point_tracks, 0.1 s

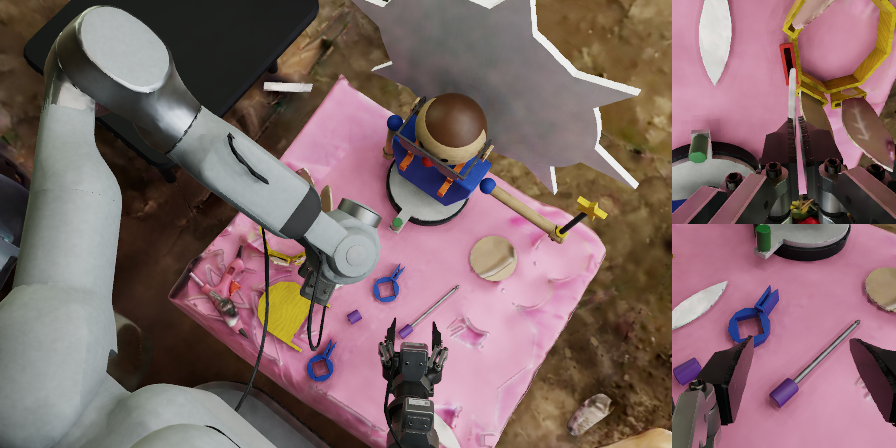R 131 168 1178, 12 -61 78, 99 6 -10, 64. L -7 8 1187, -3 -9 100, -89 -46 -7, 3. Camera 1275, 0 -26 -97
0: (411.7, 380.6, 1.084)
1: (389.0, 322.4, 1.182)
2: (439.5, 326.3, 1.173)
10: (334.2, 236.8, 1.067)
11: (325.8, 225.8, 1.186)
12: (338.1, 232.0, 1.187)

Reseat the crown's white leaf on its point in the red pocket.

0: (411.8, 380.6, 1.084)
1: (389.0, 322.4, 1.182)
2: (439.7, 326.3, 1.173)
10: (331.3, 234.7, 1.071)
11: (325.3, 225.8, 1.190)
12: (336.2, 230.4, 1.191)
